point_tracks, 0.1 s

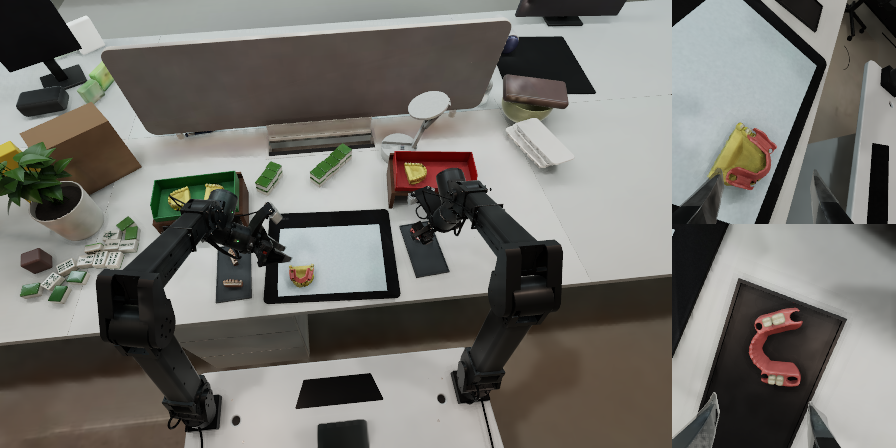R 255 24 949, -12 34 93, 88 -40 26, 54. L -131 73 853, 79 34 51, 39 37 -85, 52. Camera 887, -2 -54 -84
0: (447.3, 217.1, 0.838)
1: (418.1, 238.5, 0.940)
2: (440.0, 227.4, 0.959)
10: (237.2, 237.7, 0.791)
11: (286.7, 260.2, 0.822)
12: (279.1, 247.2, 0.883)

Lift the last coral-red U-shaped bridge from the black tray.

0: (447.2, 217.8, 0.846)
1: (419.7, 239.5, 0.949)
2: (442.1, 228.8, 0.966)
10: (237.6, 236.0, 0.788)
11: (287.6, 258.2, 0.817)
12: (279.3, 247.0, 0.879)
